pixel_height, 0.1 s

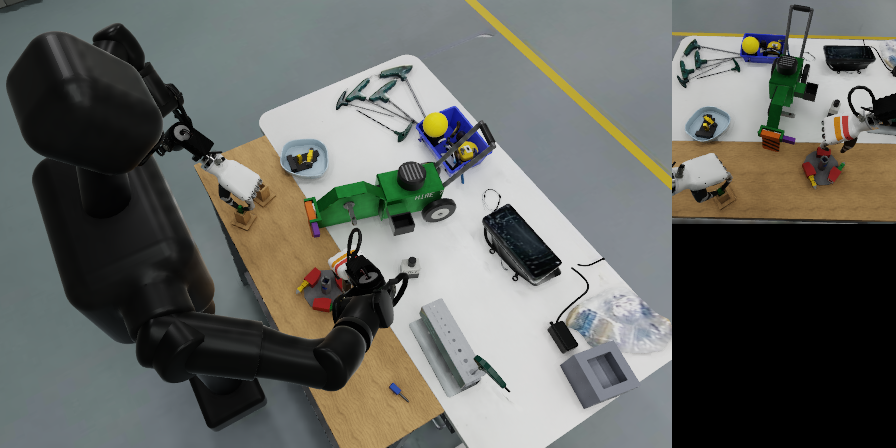R 13 1195 521, -25 95 -20, -36 10 93, 34, tips -41 125 185, -43 179 203, -47 126 145, -65 132 133, -87 137 128. L -255 1204 746, -9 94 -33, 95 -1 -30, 11, tips 36 113 196, 39 161 207, 41 119 149, 61 124 139, 84 127 136. Camera 1270, 0 86 50, 100 0 0

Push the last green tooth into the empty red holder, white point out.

R338280071499494498507t500500500i500500500 L241209065500500500489t500500500i500500500m500500500r500500500
